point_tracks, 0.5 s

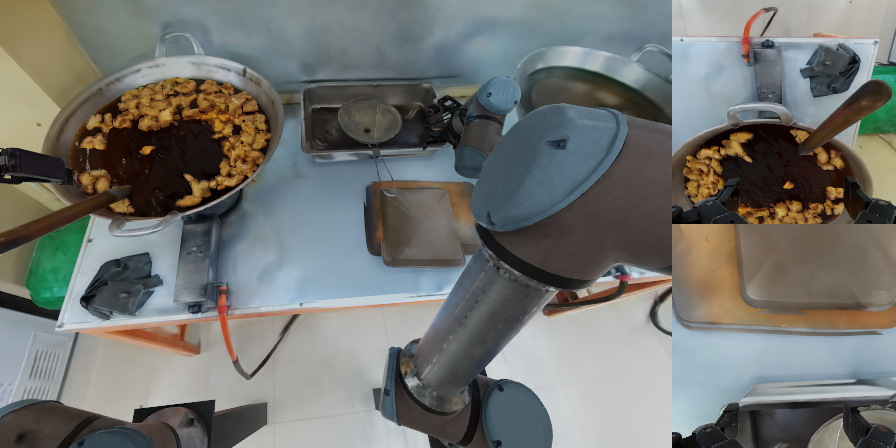R 307 -234 901, -6 6 100, -100 1 -6, 88. L -414 -61 413, -9 2 100, -99 7 -9, 88. Camera 856, 5 -47 -88
0: (457.0, 131.0, 0.782)
1: (456.2, 146.0, 0.904)
2: (421.0, 145.8, 0.898)
10: (-77.8, 159.2, 0.294)
11: (-9.0, 181.9, 0.408)
12: (76.1, 177.8, 0.418)

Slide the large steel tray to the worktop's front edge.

0: (426.9, 151.1, 0.882)
1: (430.0, 162.3, 1.005)
2: (398.1, 161.9, 0.999)
